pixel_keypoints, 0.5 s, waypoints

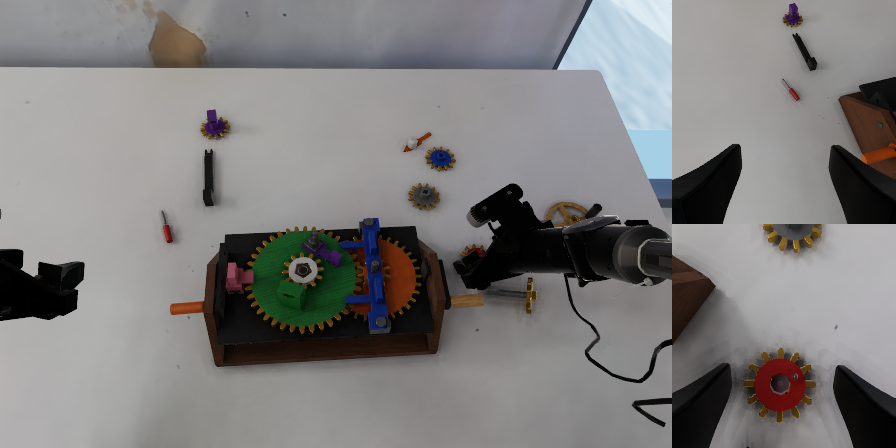R 226 47 754, -31 10 95, 82 -47 31, 76. L -320 47 528, 12 -17 98, 98 19 -9, 66. Camera 683, 2 -52 -85

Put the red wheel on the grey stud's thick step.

R696546508622572507663529506 L124617500248575500171551500
